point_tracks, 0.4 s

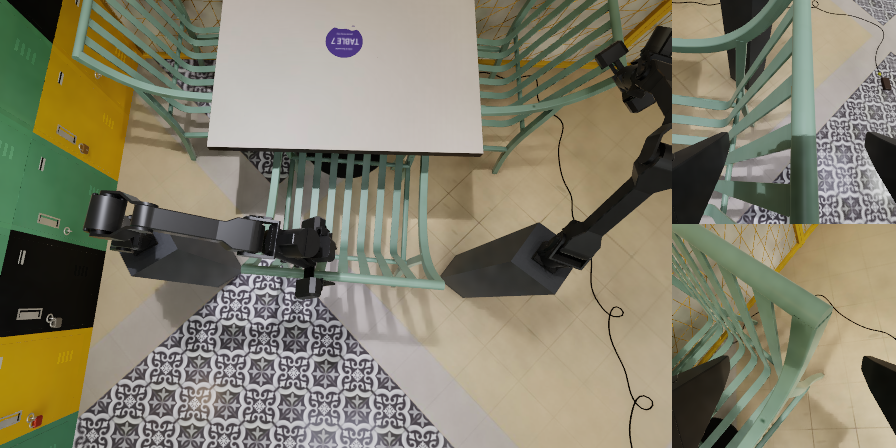R 776 -402 1028, 33 -32 89, 60 80 7, 85. L -11 99 893, 66 33 67, -5 91 -41, 85. Camera 1004, 0 -21 -98
0: (633.2, 77.3, 0.921)
1: (606.1, 62.7, 1.024)
2: (627.0, 94.1, 1.032)
10: (294.6, 251.2, 0.813)
11: (330.1, 286.8, 0.872)
12: (332.4, 245.0, 0.915)

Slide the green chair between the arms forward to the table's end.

done
